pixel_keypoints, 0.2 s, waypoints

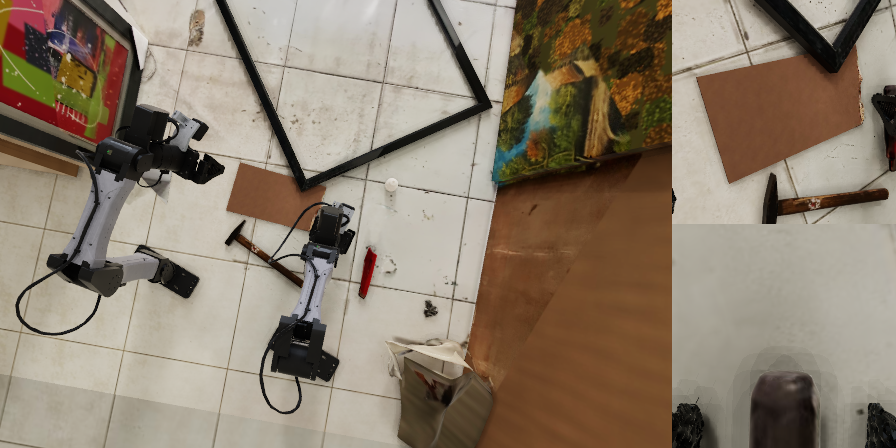R -2 12 1292, 15 -26 95, 91 41 -3, 69. L -307 -146 1081, 54 -1 84, 77 41 -48, 94. Camera 1302, 0 -9 -100

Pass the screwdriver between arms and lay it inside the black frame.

R492525500485497501513516501
